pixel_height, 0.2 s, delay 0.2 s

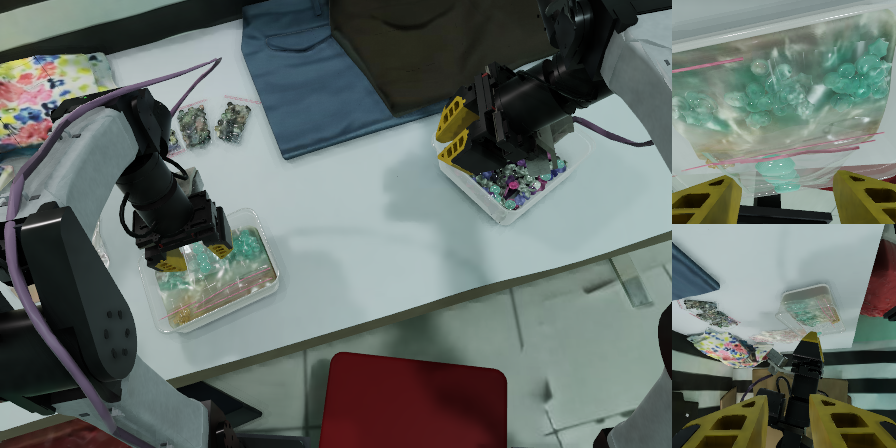R 61 515 336, -73 68 1, 1 2 -100, 22. L -264 648 273, 10 97 -22, 96 -4 26, 48. Camera 745, -11 90 43, 99 12 0

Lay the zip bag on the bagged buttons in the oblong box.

R448146230500500500499 L198262099495501503496
